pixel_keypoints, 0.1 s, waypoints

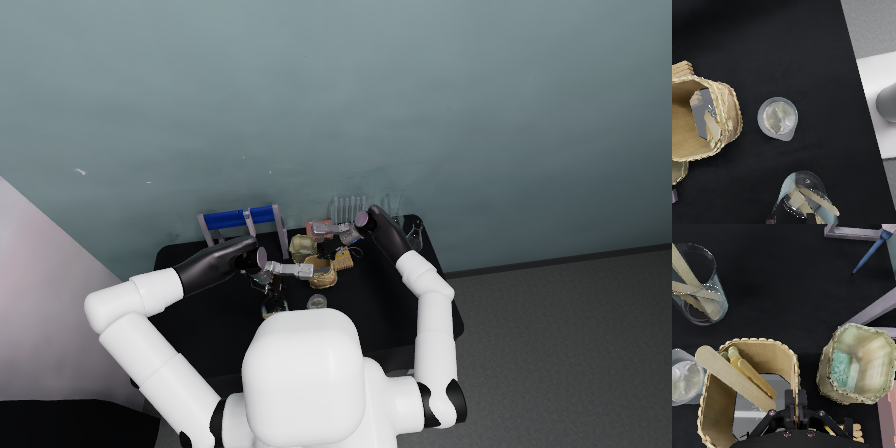R -60 118 1236, -68 49 55, -16 -83 54, 3. L -181 226 1094, 22 53 82, -4 84 -53, 30. Camera 1213, -1 -62 -79

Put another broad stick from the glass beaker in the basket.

R506525500485549502484545498 L431582498443617495446592500
